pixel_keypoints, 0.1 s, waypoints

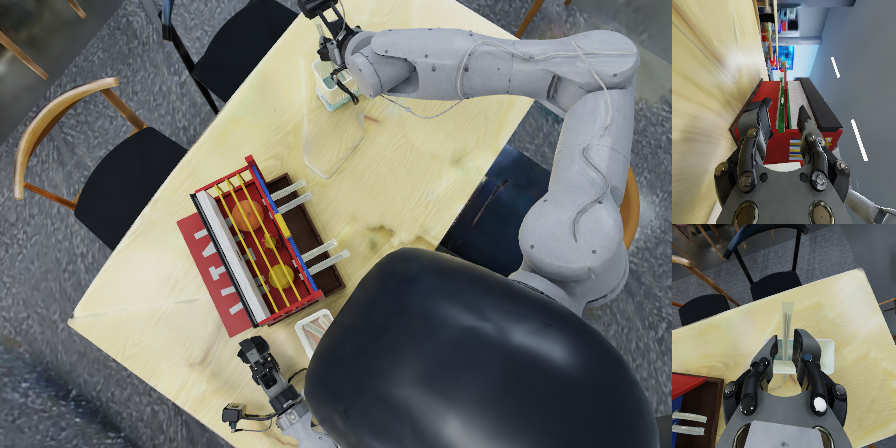R -14 -373 1053, -39 -46 80, 83 -56 8, 20. L -177 243 1055, -59 -80 14, 0 -17 -99, 33. Camera 1179, 0 -16 -99

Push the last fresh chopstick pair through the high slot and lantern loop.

R518243504484234504502215504 L446755500410681503415679497
